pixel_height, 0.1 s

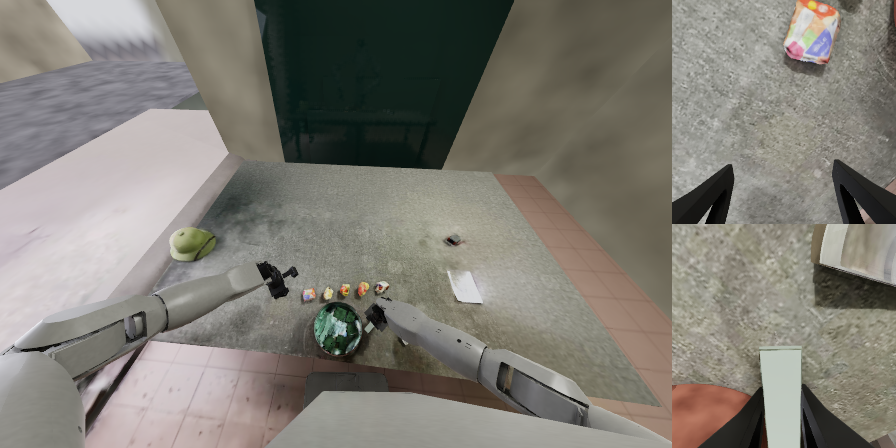R 181 986 208, 1 100 1, 67 0 -75, 24. L -259 886 328, 12 99 6, 51 -1 -86, 66. Base. Camera 1047, 0 77 63, 100 0 0

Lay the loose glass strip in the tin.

R376323082498499499476 L282289161500500500501 B500500500
